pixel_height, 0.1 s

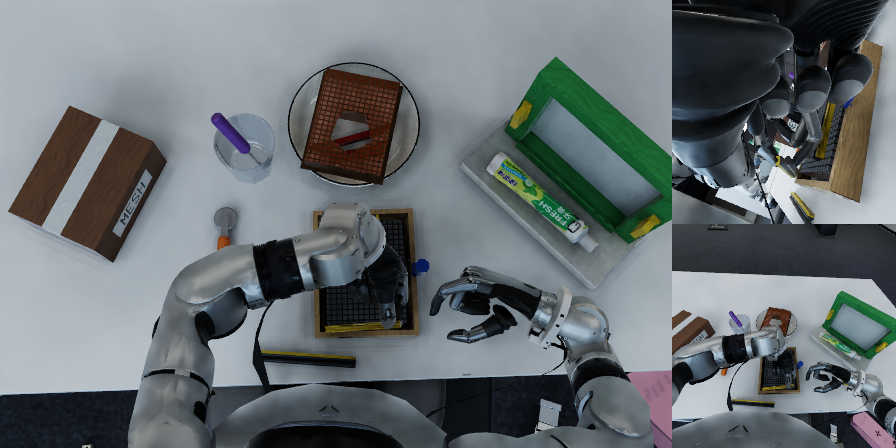R 129 859 102, -83 8 -56, 56 16 -81, 27, tips 6 -73 136, 5 -113 136, 13 -74 87, 27 -78 83, 40 -81 75. L 70 890 107, 19 31 -93, 30 89 35, 13, tips -2 81 131, -5 108 130, 5 79 82, 19 82 79, 34 82 75. Camera 947, 0 97 25, 100 0 0

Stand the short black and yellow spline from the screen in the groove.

R444323088500500500503t500499500i500500500 L392322052501500500487t500500500
